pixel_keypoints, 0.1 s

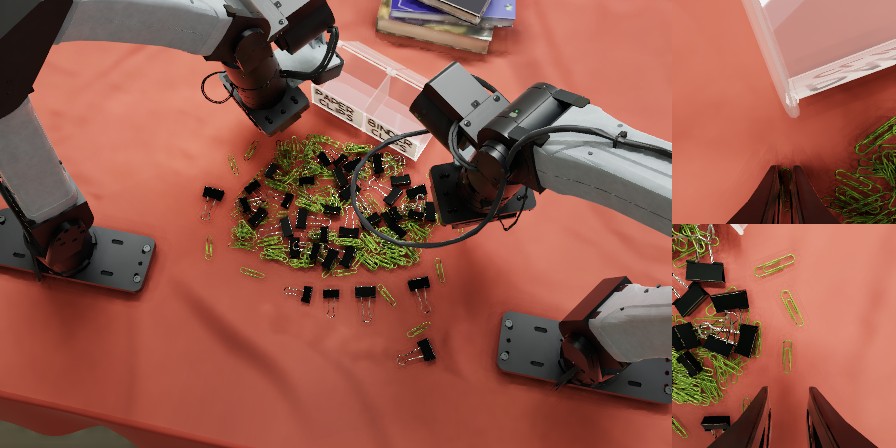R 152 -19 855, -3 23 97, 98 -18 7, 24. L -76 -138 949, 12 26 96, 61 74 -28, 10. Camera 852, 0 -36 -93

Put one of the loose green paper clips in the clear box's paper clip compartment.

R653432500613480500646471500 L420282503444354504435339501
